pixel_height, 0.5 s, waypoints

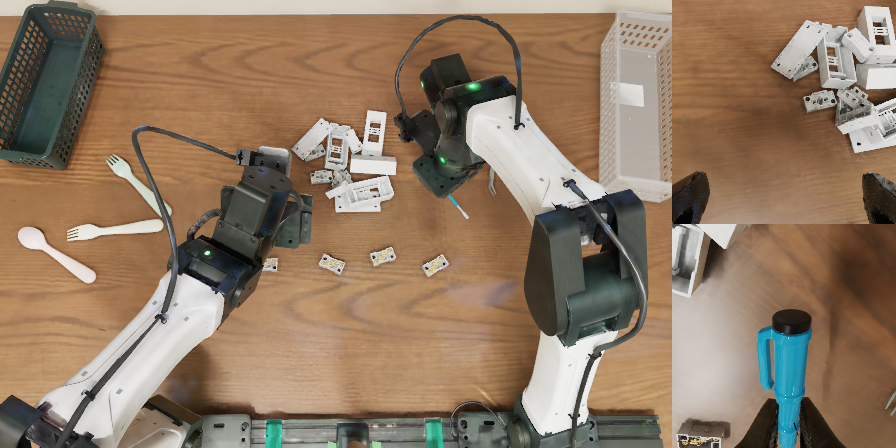R 174 826 358, 0 100 2, 78 -1 62, 12. L -80 760 305, 14 72 69, 99 -5 -14, 74. Camera 899, 1 94 33, 100 -1 0

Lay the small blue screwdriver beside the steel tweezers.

R470147065499581501493 L325167142470511501492
